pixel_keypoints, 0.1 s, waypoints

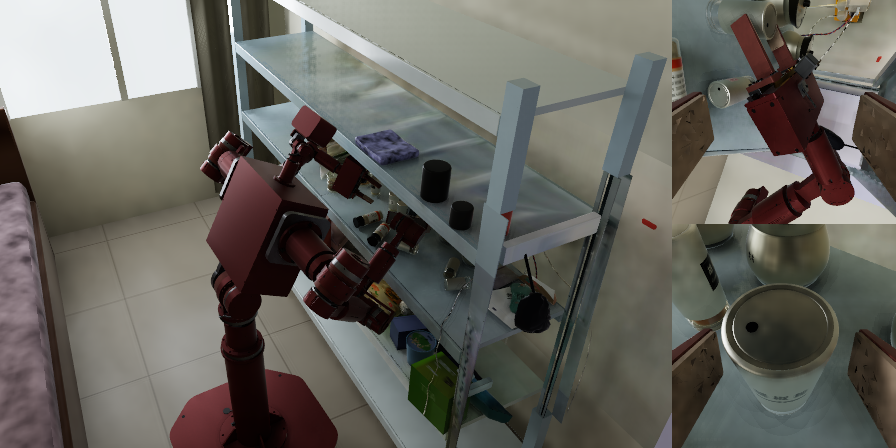R 282 -6 2101, 33 1 94, 92 23 -32, 57. L 132 -109 2083, 80 57 -20, 37 -72 -59, 63. Base. Camera 1245, 0 -83 -56

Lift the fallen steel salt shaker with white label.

R572497498566493498590501497 L511427500542443501535466498
